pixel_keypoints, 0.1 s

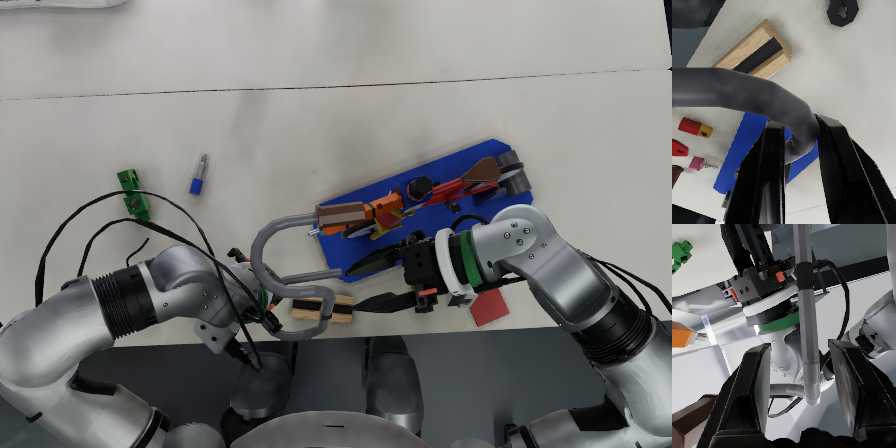R 24 68 594, -88 29 39, 12 91 -40, 31. L -81 84 745, 23 5 97, -71 -67 20, 14. Camera 862, -1 -15 -99

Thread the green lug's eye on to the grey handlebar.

R627549490511563483521639480 L404603500435586498445601502
